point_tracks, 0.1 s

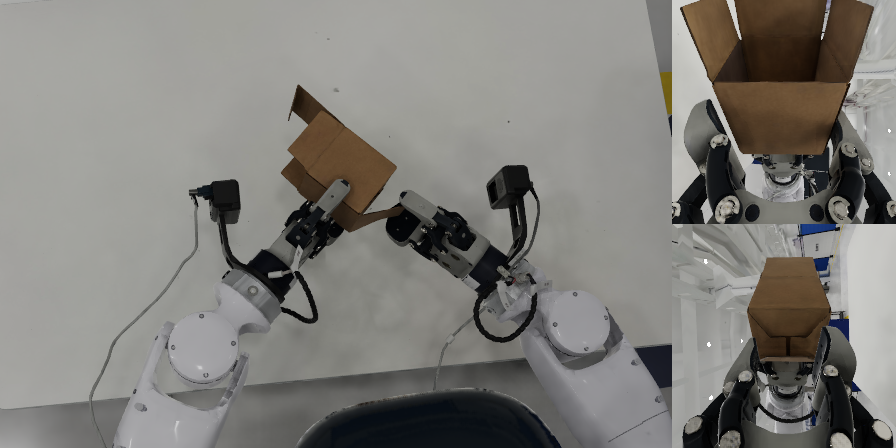R 81 -21 1144, -80 -60 4, -16 27 95, 52. L 1 -32 1133, 62 -72 31, 15 -28 -95, 90. Camera 1297, 0 -23 -97
0: (482.3, 266.8, 1.139)
1: (409.5, 197.9, 1.110)
2: (396.3, 215.1, 1.178)
10: (273.4, 271.0, 1.096)
11: (344.3, 182.2, 1.081)
12: (330.5, 210.4, 1.185)

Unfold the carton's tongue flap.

0: (495.6, 242.6, 1.149)
1: (426.9, 169.8, 1.110)
2: (408.2, 194.4, 1.200)
10: (273.4, 271.0, 1.096)
11: (341.6, 187.8, 1.100)
12: (332.8, 205.5, 1.166)
